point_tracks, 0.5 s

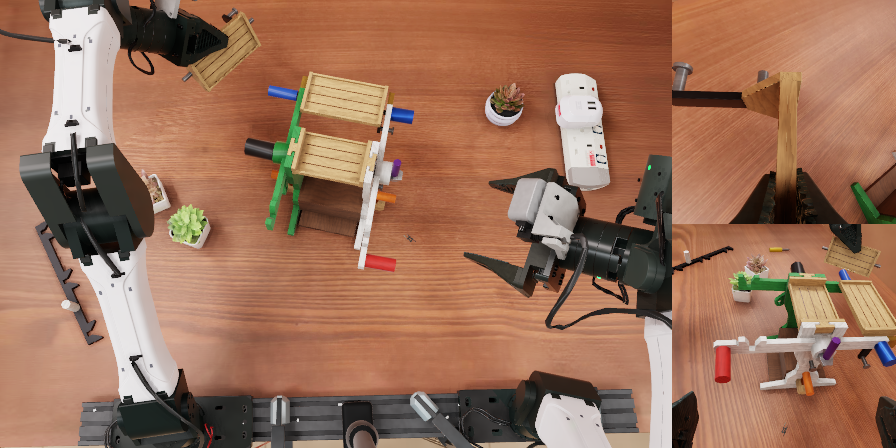R 170 -2 631, -80 -23 56, 35 -93 12, 83. L -179 -275 850, 69 -10 72, 67 47 -57, 7. Camera 880, -1 -30 -95
0: (601.5, 249.5, 0.564)
1: (473.0, 265.3, 0.625)
2: (502.5, 179.8, 0.637)
10: (143.3, 30.1, 0.764)
11: (222.6, 44.1, 0.842)
12: (212.7, 38.9, 0.858)

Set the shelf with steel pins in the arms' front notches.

0: (585.9, 228.5, 0.542)
1: (464.8, 264.6, 0.617)
2: (475.1, 170.9, 0.615)
10: (161.8, 29.5, 0.704)
11: (247.2, 47.3, 0.778)
12: (239.7, 44.8, 0.791)
